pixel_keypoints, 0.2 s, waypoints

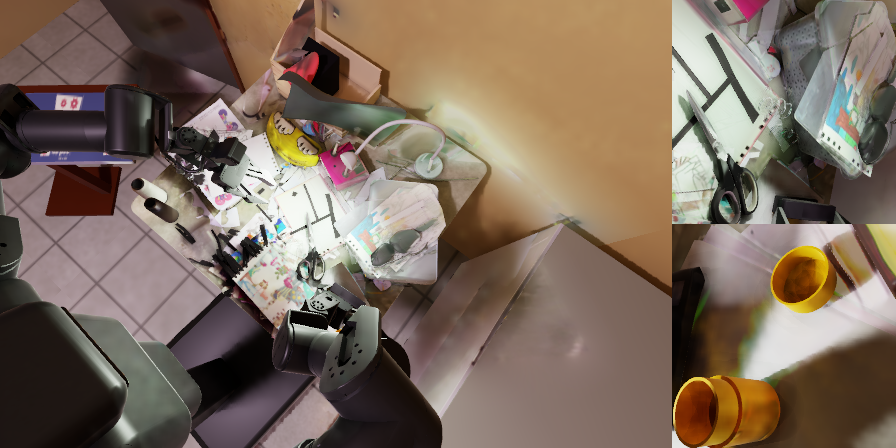R 30 199 848, 41 -4 91, -82 -45 35, 101. L -170 -78 771, 66 43 61, -35 90 -26, 42. Camera 892, 0 -27 -96

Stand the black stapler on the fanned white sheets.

R492631501532632499492594503 L387412500424471499436433501
